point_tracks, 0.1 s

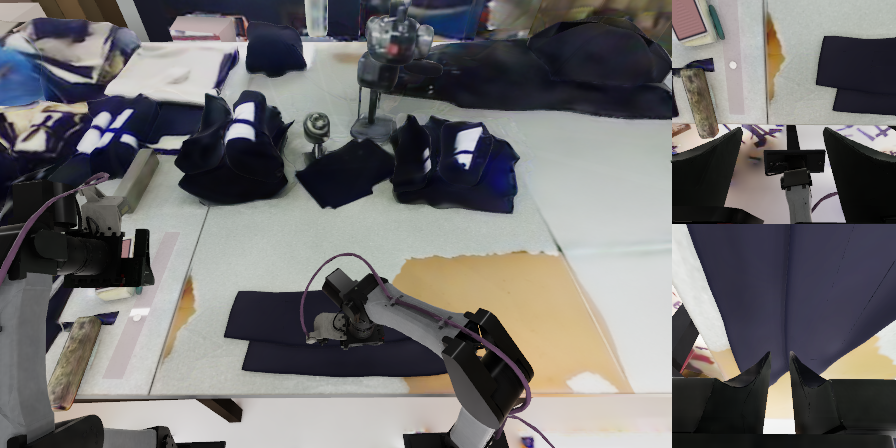R 93 285 826, 0 62 79, -9 -78 62, 19. L -399 103 635, 0 15 99, 100 -1 0, 87. Camera 883, 0 -63 -77
0: (377.9, 319.9, 0.732)
1: (374.7, 346.9, 0.814)
2: (372.2, 331.1, 0.838)
10: (78.8, 279.2, 0.516)
11: (154.8, 277.8, 0.635)
12: (98.7, 278.5, 0.635)

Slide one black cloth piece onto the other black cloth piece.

0: (370.2, 317.8, 0.741)
1: (368.8, 350.0, 0.814)
2: (365.3, 326.2, 0.853)
10: (78.7, 279.2, 0.516)
11: (154.8, 277.8, 0.635)
12: (98.7, 278.4, 0.635)
